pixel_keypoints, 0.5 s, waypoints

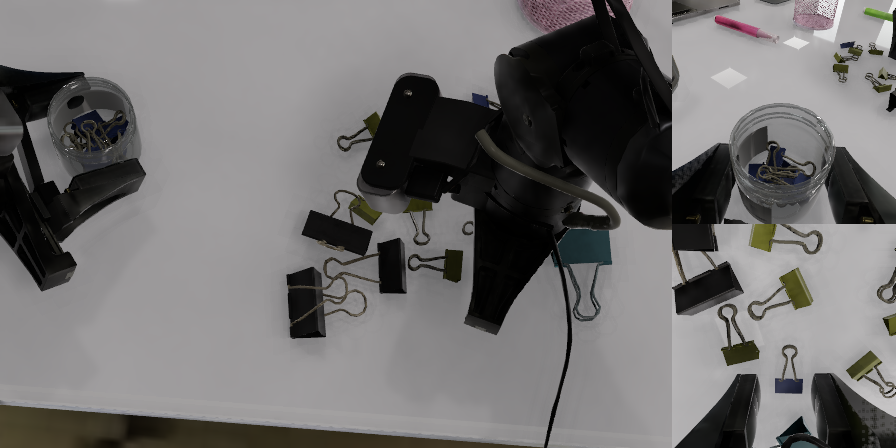R 105 9 893, -4 35 94, 35 -87 34, 30. L -149 -54 888, 76 -29 57, 52 81 -28, 50. Camera 853, 5 -33 -94

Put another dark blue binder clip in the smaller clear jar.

R703410501657566502679470500 L109450500284430501235309499
